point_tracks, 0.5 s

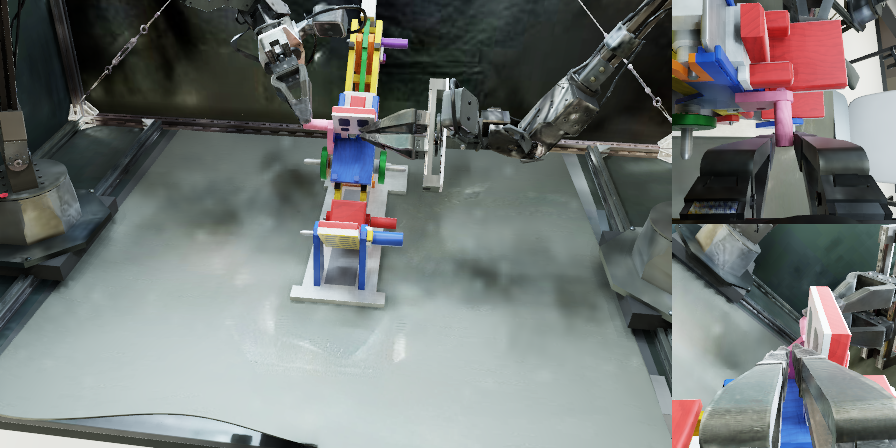R 43 -125 890, -99 -6 10, 8 -98 18, 0. L -43 -152 931, 41 88 -23, -12 -20 -97, 13. Camera 587, 0 -83 -56
0: (455.4, 137.8, 0.879)
1: (366.8, 140.4, 0.889)
2: (367.9, 126.6, 0.892)
10: (274.1, 50.5, 0.959)
11: (304.5, 114.7, 0.915)
12: (308.2, 122.8, 0.947)

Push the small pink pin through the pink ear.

0: (455.6, 137.1, 0.880)
1: (367.2, 139.5, 0.890)
2: (368.2, 125.7, 0.894)
10: (274.3, 50.6, 0.958)
11: (303.1, 111.1, 0.901)
12: (310.0, 126.2, 0.960)
